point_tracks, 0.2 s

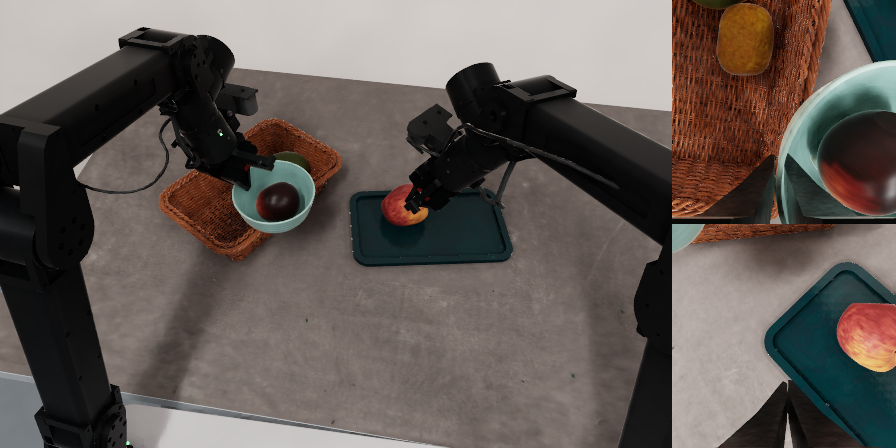R 111 -34 758, -47 37 80, 64 -49 60, 0. L -140 -60 792, 27 51 82, 86 25 -44, 4. Camera 722, 0 -63 -78
0: (467.9, 161.8, 0.661)
1: (408.8, 203.7, 0.752)
2: (416.4, 197.4, 0.764)
10: (206.3, 132.4, 0.694)
11: (249.6, 186.1, 0.786)
12: (237.2, 182.7, 0.797)

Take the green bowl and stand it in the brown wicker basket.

0: (478.9, 163.6, 0.670)
1: (424.3, 208.6, 0.763)
2: (431.8, 202.0, 0.774)
10: (183.7, 124.1, 0.700)
11: (227.1, 176.3, 0.797)
12: (216.2, 174.5, 0.804)
